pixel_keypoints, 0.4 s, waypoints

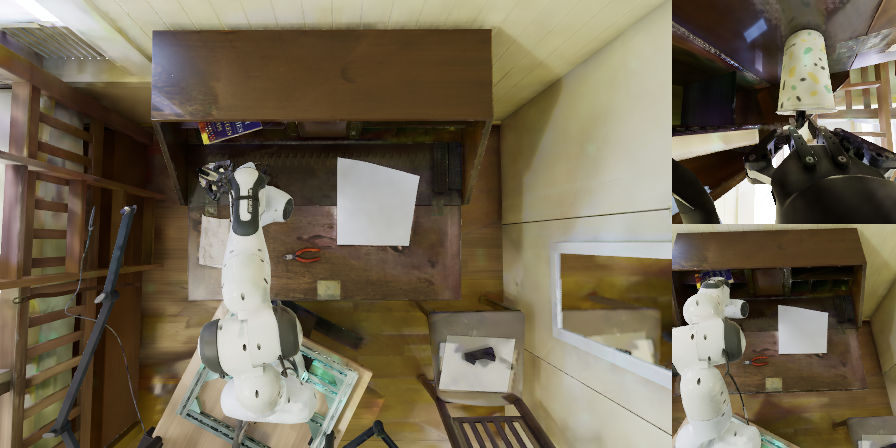R -421 -164 1337, -83 -36 42, -41 91 -3, 26. Camera 1458, 0 -4 -100

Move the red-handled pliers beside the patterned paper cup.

R397442499374413499366437498
